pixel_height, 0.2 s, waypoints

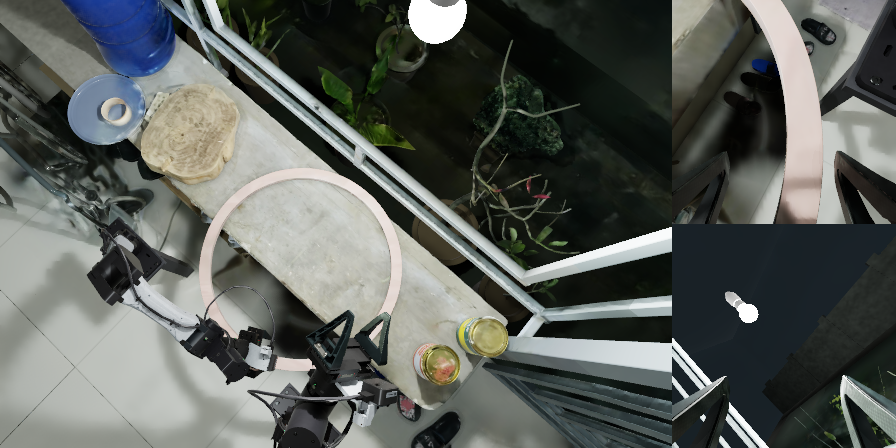R 46 700 11, 47 -45 76, 69 72 0, 83. L -193 1307 -68, 59 80 -13, -21 0 -98, 79. Camera 1352, 0 97 22, 100 0 0

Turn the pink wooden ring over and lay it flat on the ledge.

R366321652500500500501 L262354075497497496500
